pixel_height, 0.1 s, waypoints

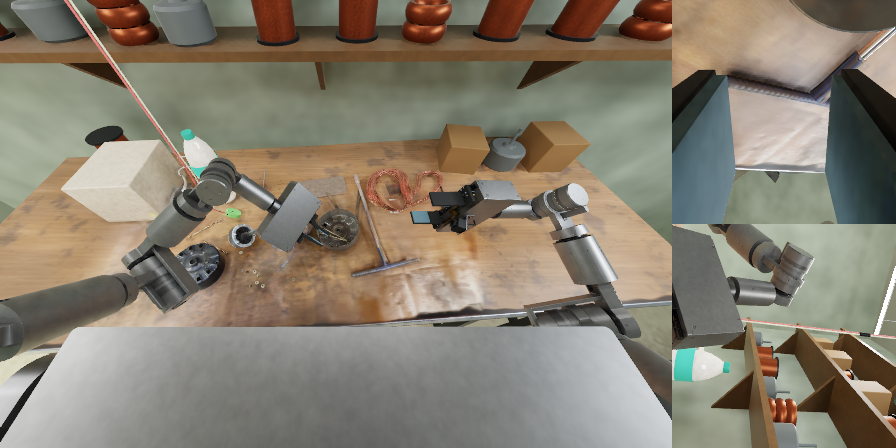R 189 358 290, -98 -16 -12, 18 -97 -16, 68. L -48 503 312, 64 77 -6, 54 -39 74, 25. Base. Head 0 54. Camera 633, -1 82 58, 100 1 0

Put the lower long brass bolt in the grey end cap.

R426209274500500501501 L318238130499500499499 B500500500 E500499
